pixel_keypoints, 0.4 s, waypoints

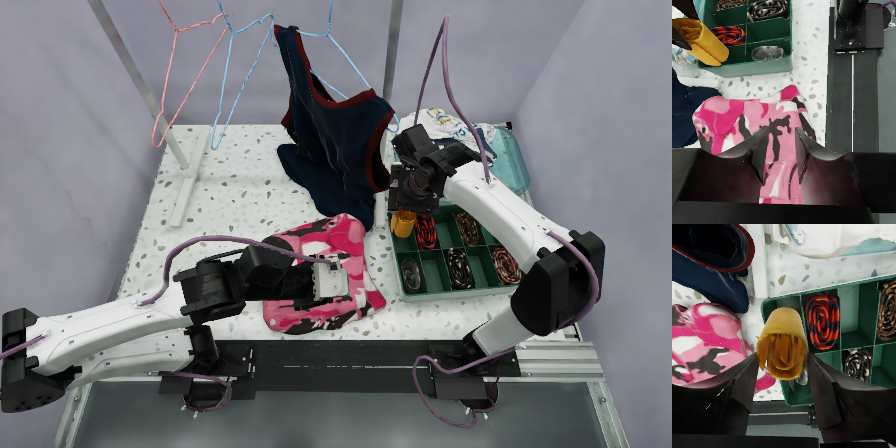R 168 -36 806, 1 8 100, 100 7 -2, 54. L -3 125 675, 85 10 52, 9 94 -32, 30. Camera 854, 0 -48 -87

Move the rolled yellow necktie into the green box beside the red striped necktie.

R578472534562486529576486529 L442594500500611501497577498
